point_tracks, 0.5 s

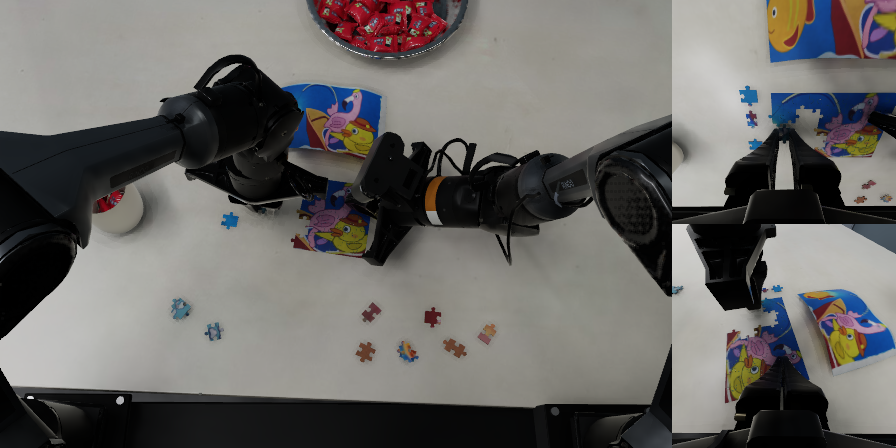R 27 -28 751, -67 -2 75, 40 -85 34, 0. L -91 -28 742, -1 36 93, 99 15 -5, 13. Camera 704, 0 -36 -93
0: (430.8, 201.1, 0.662)
1: (354.2, 208.4, 0.748)
2: (360.3, 195.4, 0.755)
10: (251.9, 158.0, 0.630)
11: (276.7, 204.0, 0.741)
12: (251.1, 200.2, 0.743)

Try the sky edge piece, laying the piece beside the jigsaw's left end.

0: (432.1, 203.3, 0.664)
1: (356.9, 211.3, 0.752)
2: (363.0, 198.3, 0.758)
10: (201.6, 200.4, 0.614)
11: (229.4, 240.6, 0.726)
12: (213.6, 238.2, 0.727)
